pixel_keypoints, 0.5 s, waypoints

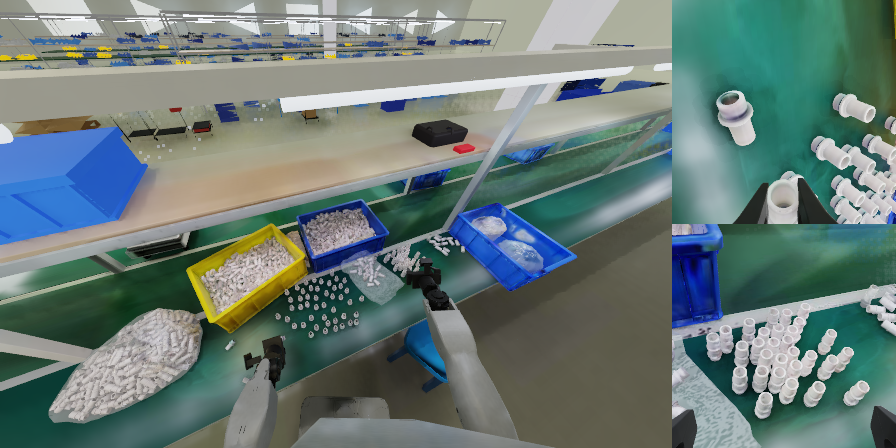R 373 204 848, 10 -34 94, 99 -9 -13, 89. L -244 488 776, -18 17 97, -24 -96 12, 15. Base. Camera 981, 1 -69 -72

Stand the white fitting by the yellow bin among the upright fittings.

R592593500570568500595566500 L454710492455672490453679495 B500500500
